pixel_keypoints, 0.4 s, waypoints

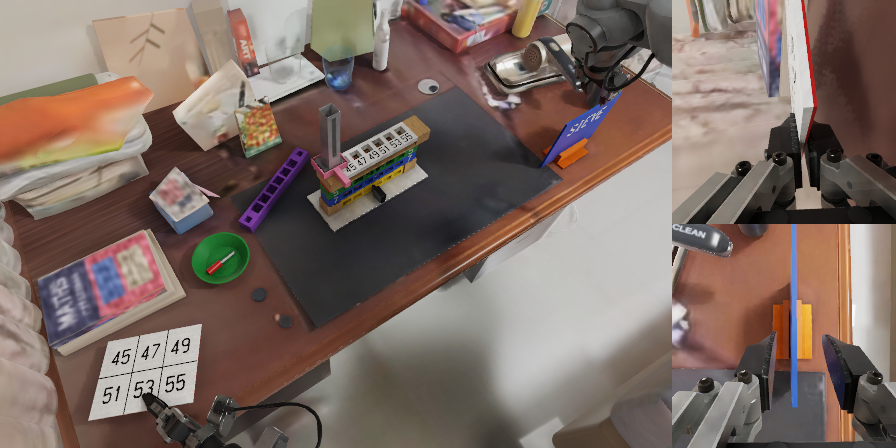R 520 -253 871, 43 21 88, 55 71 -44, 34. L -307 285 709, -80 -34 49, 21 61 77, 3. Camera 814, -1 -52 -86

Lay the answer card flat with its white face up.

R764265500745299501769325498 L362826521317766514312762519
